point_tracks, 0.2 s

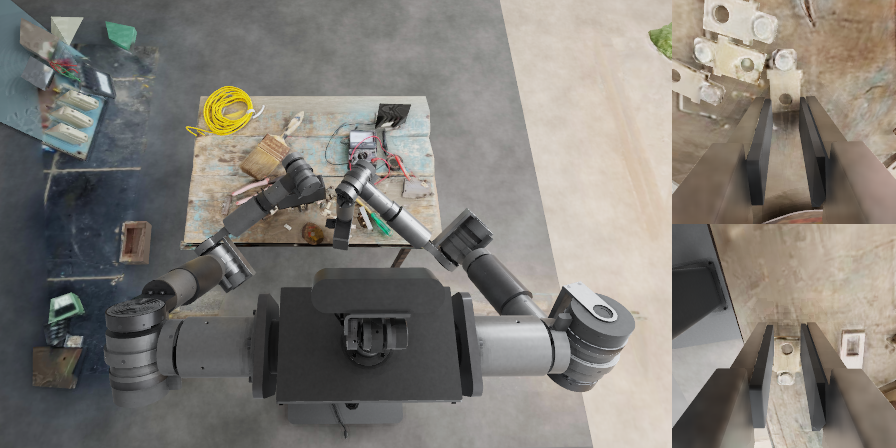R 24 31 1247, 0 35 94, 16 -92 35, 12. L -108 -53 1290, 1 35 93, 97 -24 8, 12. Camera 1203, 1 -35 -94
0: (344.6, 220.0, 1.135)
1: (342.8, 238.5, 1.242)
2: (344.4, 229.0, 1.253)
10: (299.6, 192.0, 1.178)
11: (307.7, 206.6, 1.292)
12: (298.2, 208.9, 1.289)

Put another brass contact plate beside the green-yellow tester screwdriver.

0: (344.6, 220.0, 1.135)
1: (342.9, 238.1, 1.242)
2: (344.4, 229.4, 1.253)
10: (299.3, 191.0, 1.171)
11: (307.2, 205.9, 1.285)
12: (298.2, 208.1, 1.282)
